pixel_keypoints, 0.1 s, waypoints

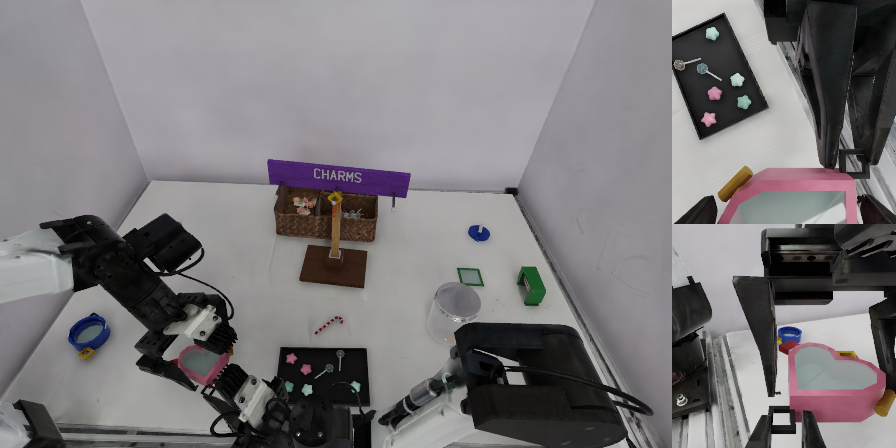R -173 247 549, -90 -27 35, 44 -62 65, 16. L -195 203 582, 48 76 43, -43 63 -65, 84. Camera 691, 2 -74 -67

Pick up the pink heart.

R451809496375765504386742489 L318617495351740500392656495
